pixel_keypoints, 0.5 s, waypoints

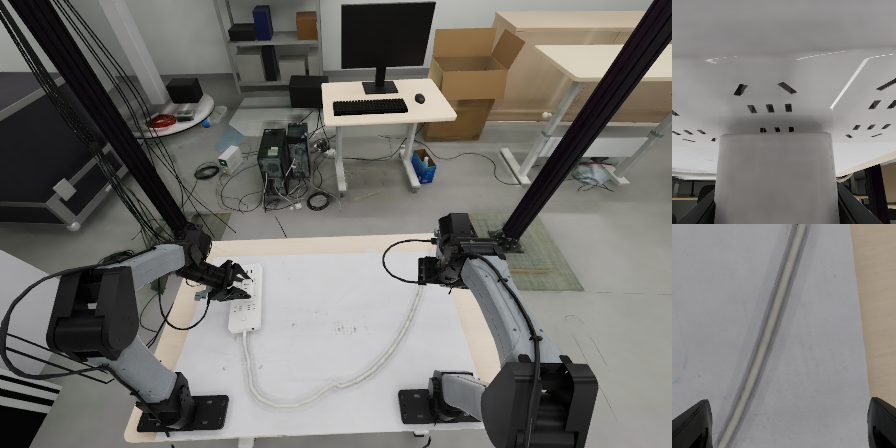R 268 144 735, 8 37 92, 99 7 -11, 74. L -263 191 816, 69 45 57, -8 -74 67, 47. Camera 803, -1 -66 -75

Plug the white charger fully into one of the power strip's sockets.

R614566500581578500620583499 L373583512411599493410609530
